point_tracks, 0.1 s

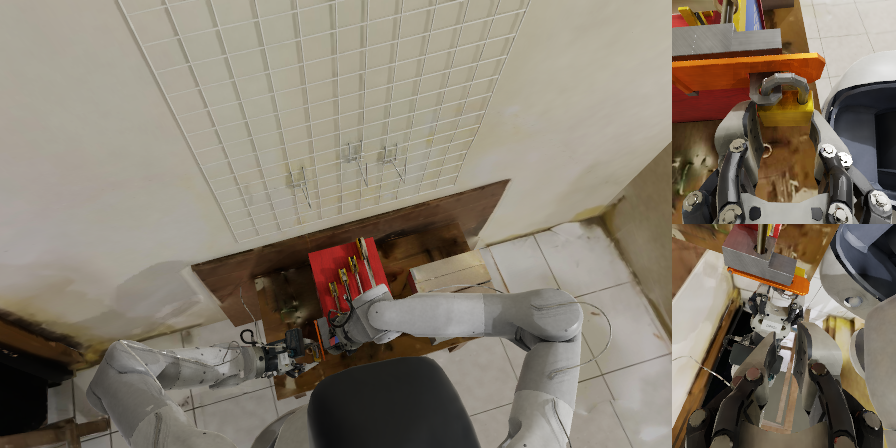R -6 280 1200, -37 41 83, 49 85 -19, 14. L -58 345 1321, 88 1 47, 21 89 -41, 43. Camera 1481, -1 -41 -91
0: (353.5, 328.9, 1.100)
1: (329.9, 334.3, 1.204)
2: (336.9, 347.0, 1.197)
10: (271.0, 360.1, 1.265)
11: (316.2, 366.6, 1.308)
12: (311.7, 342.9, 1.334)

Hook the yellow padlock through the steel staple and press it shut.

0: (364.8, 327.5, 1.098)
1: (334.8, 326.1, 1.203)
2: (350.8, 351.0, 1.194)
10: (271.1, 360.2, 1.267)
11: (314.7, 358.6, 1.320)
12: (313.2, 351.1, 1.328)
